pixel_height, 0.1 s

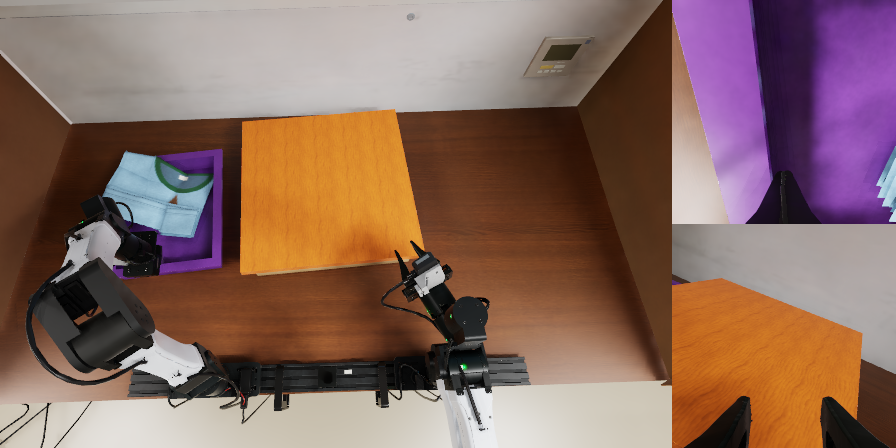R 136 715 266, -46 4 89, 86 -24 45, 35. L -447 854 293, 0 99 11, -7 -11 99, 0. Camera 918, -1 91 42, 100 1 0

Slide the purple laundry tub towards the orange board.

R406251203500500500499 L160279049490499499500
